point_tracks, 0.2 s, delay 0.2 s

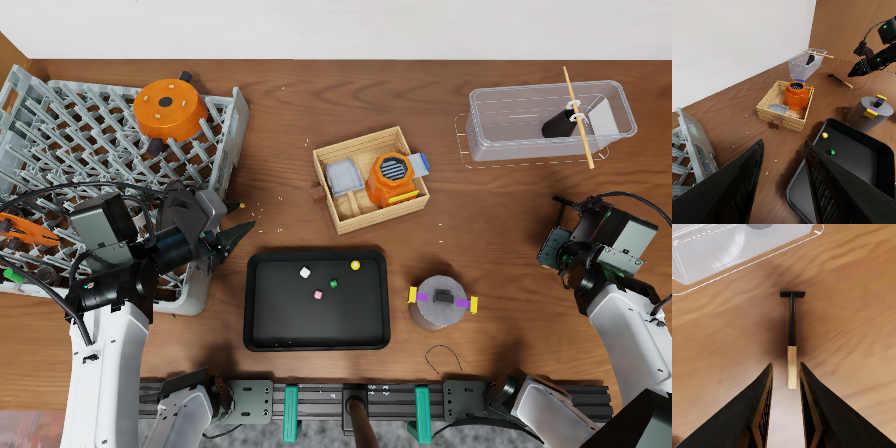R 421 34 747, 23 -24 94, 92 37 -14, 26. L -147 -11 621, 74 -41 54, 61 74 -27, 39. Camera 789, 0 -33 -94
0: (582.7, 263.2, 0.634)
1: (548.1, 237.6, 0.750)
2: (572.4, 246.7, 0.744)
10: (167.4, 251.0, 0.556)
11: (252.0, 230.7, 0.612)
12: (231.3, 203.0, 0.629)

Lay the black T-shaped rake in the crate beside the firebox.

0: (580.2, 264.7, 0.653)
1: (545.4, 238.3, 0.770)
2: (573.6, 249.3, 0.762)
10: (167.4, 251.1, 0.556)
11: (252.2, 231.0, 0.612)
12: (231.1, 202.7, 0.629)
